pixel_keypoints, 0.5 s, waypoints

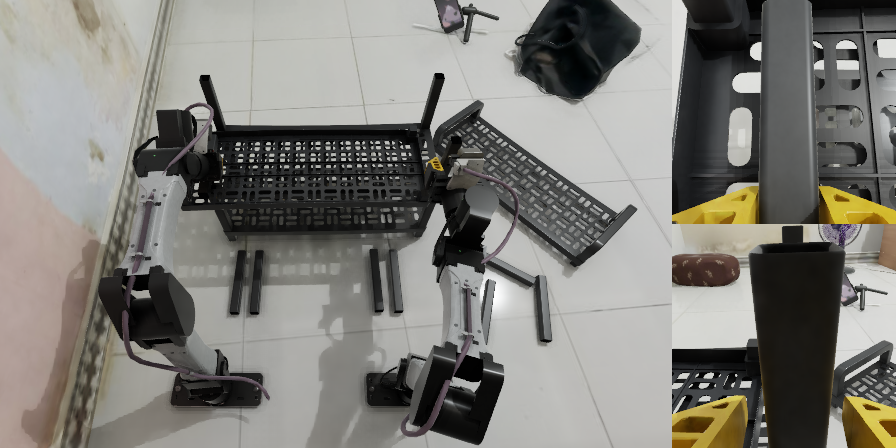R 237 -130 805, -3 -84 53, 100 -1 4, 41. L -299 -136 878, -3 -15 99, 100 -2 3, 22. Camera 940, 2 -51 -86

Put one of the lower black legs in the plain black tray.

R621478502597408501622408500 L356414504386414504362416504
